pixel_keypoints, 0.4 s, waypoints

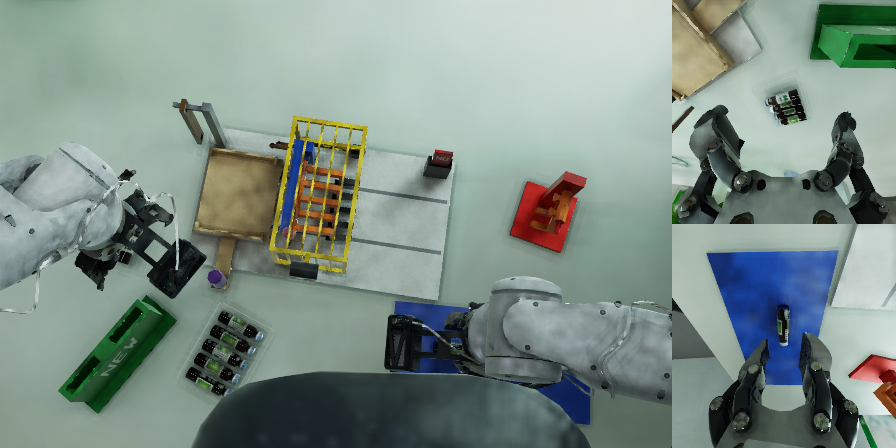R 174 167 956, -10 23 97, 9 -97 24, 39. L -284 30 953, 0 24 97, -59 79 -20, 115. Camera 1028, 0 -24 -97

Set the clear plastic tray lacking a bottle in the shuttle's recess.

R653671500624714499626646501 L233470516249574512281435517
